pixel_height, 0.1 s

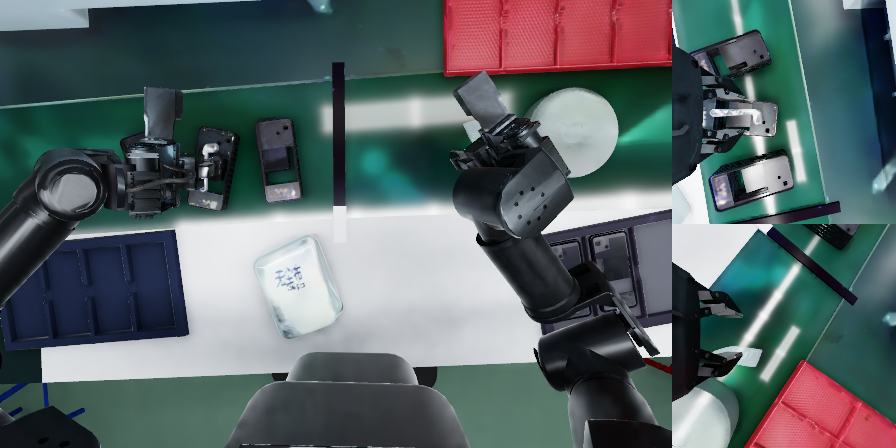R 207 785 71, -15 98 15, 80 3 60, 56. L -294 780 43, 1 98 17, 99 1 -12, 49. Camera 861, -5 99 -9, 100 5 0

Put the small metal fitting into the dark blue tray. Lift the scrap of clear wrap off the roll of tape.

R478136073499510498499 L202164074500500500499
